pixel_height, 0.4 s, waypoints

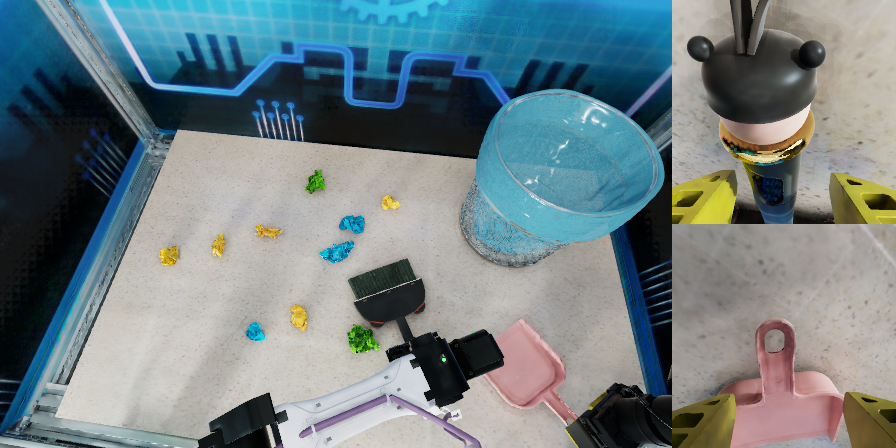R 398 675 -13, -19 98 -1, -85 -16 -51, 53. L 140 739 99, 3 95 30, -93 14 -33, 46. Camera 763, -1 89 45, 100 1 0

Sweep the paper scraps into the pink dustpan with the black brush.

R588418096500499501501 L416350028501498496499
